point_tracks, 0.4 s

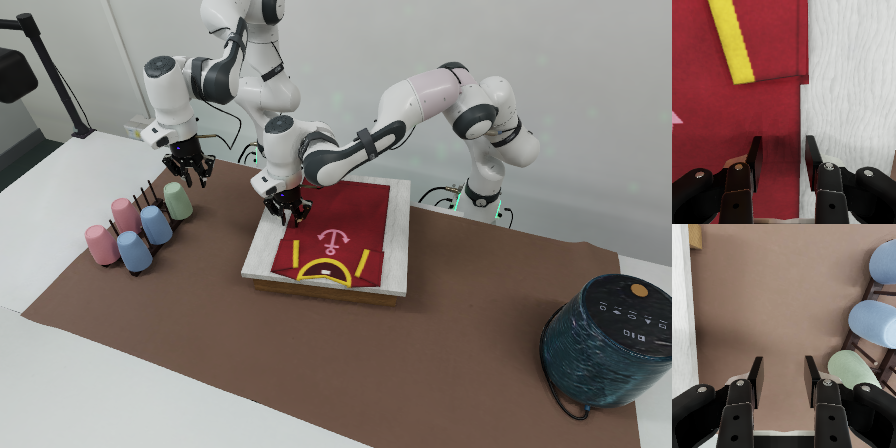R -388 -115 1195, 0 69 73, -100 -4 4, 36. L -134 -6 1261, 0 67 75, -98 -14 12, 36. Camera 1047, 0 -69 -73
0: (185.5, 147.5, 1.108)
1: (206.5, 183.1, 1.194)
2: (186.6, 182.4, 1.196)
10: (287.0, 192.5, 1.171)
11: (281.2, 220.6, 1.264)
12: (299.8, 223.3, 1.258)

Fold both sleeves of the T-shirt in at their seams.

0: (185.0, 147.6, 1.106)
1: (206.1, 183.1, 1.192)
2: (186.2, 182.4, 1.194)
10: (284.8, 195.4, 1.176)
11: (279.1, 224.3, 1.267)
12: (297.7, 226.5, 1.261)
